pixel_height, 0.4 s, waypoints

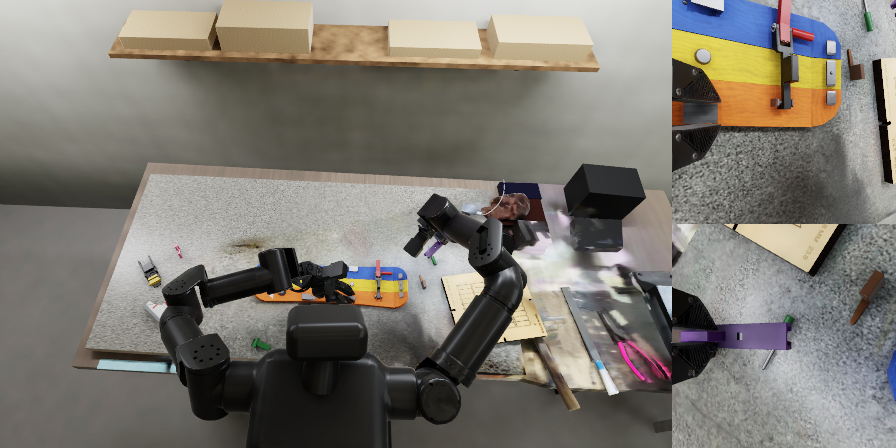R 370 1237 711, 35 91 23, -67 7 74, 10. L 47 1308 523, 64 76 -3, -5 0 -100, 20. Camera 1344, 0 85 53, 100 0 0

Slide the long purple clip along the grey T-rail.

R409241089483436482490 L350297036500500500480
